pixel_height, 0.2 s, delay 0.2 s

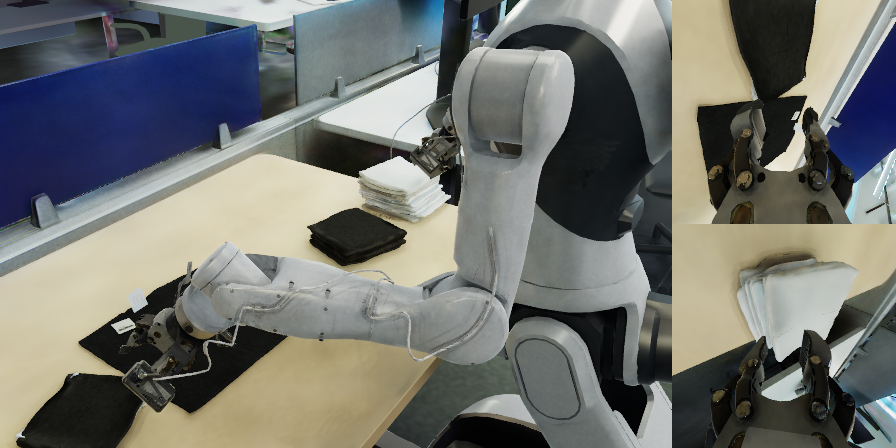R 220 615 1396, -39 86 33, -66 -51 56, 46. L -313 646 731, -69 71 16, -69 -71 15, 50. Camera 740, 0 48 88, 100 1 0

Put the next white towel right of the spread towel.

R426173113500501499501 L142360093500500500501
